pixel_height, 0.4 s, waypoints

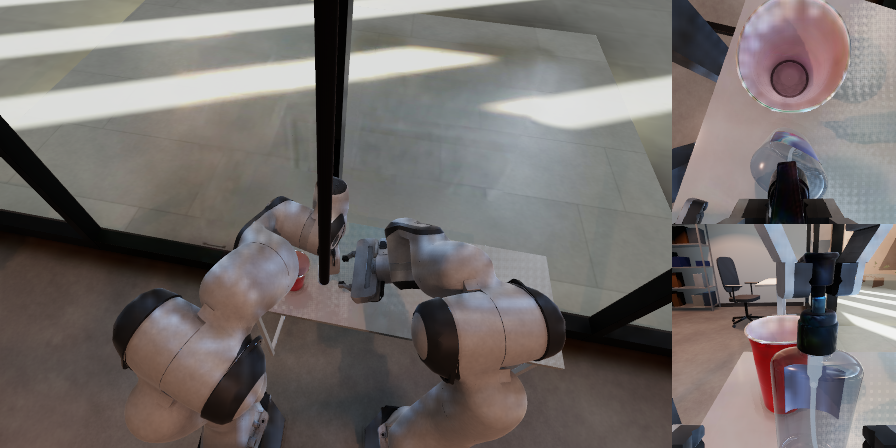R 53 973 504, -91 39 11, 13 3 99, 77. L 2 905 533, -3 100 -3, -14 2 99, 17. Camera 1094, 2 82 57, 100 -3 0

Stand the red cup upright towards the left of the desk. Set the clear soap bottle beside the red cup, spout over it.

R344270126503502505501 L325258187503499498496
